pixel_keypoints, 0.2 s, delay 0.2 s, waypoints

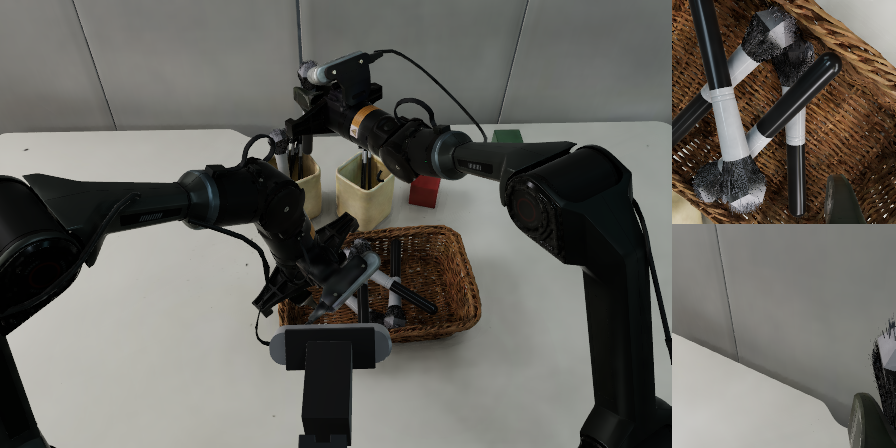R -43 -197 936, -63 -46 63, 78 -42 47, 18. L -19 86 838, 25 53 81, -71 67 -22, 40. Camera 834, 0 -66 -75

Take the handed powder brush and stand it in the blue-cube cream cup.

R522384538467342539477336529 L460535497467623500504578497
